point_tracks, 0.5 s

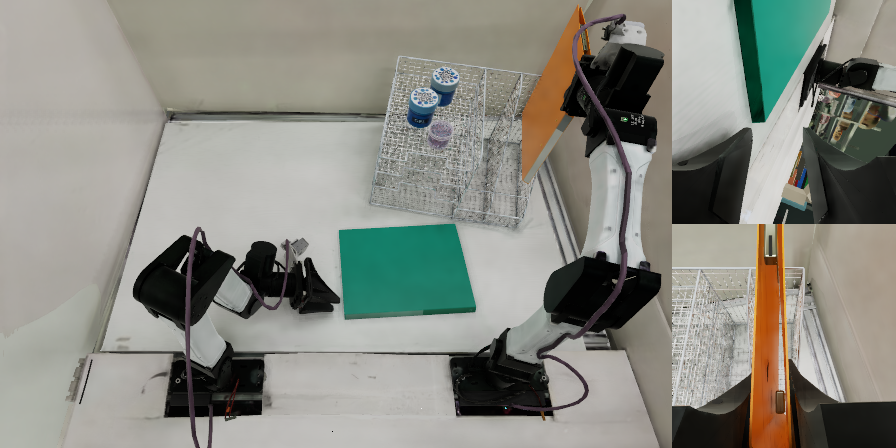R 469 -262 814, 18 -63 75, 98 16 -11, 14. L -12 178 955, 93 9 34, 33 -56 -76, 41. Camera 953, -1 -51 -86
0: (590.7, 117.7, 0.723)
1: (564.7, 89.8, 0.815)
2: (582.7, 92.0, 0.812)
10: (280.1, 299.6, 0.913)
11: (335.4, 295.2, 0.931)
12: (326.8, 306.1, 0.978)

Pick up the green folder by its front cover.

0: (572.7, 144.1, 0.790)
1: (553.0, 115.8, 0.881)
2: (562.6, 117.3, 0.879)
10: (284.6, 296.9, 0.917)
11: (339.6, 291.6, 0.935)
12: (331.0, 301.9, 0.983)
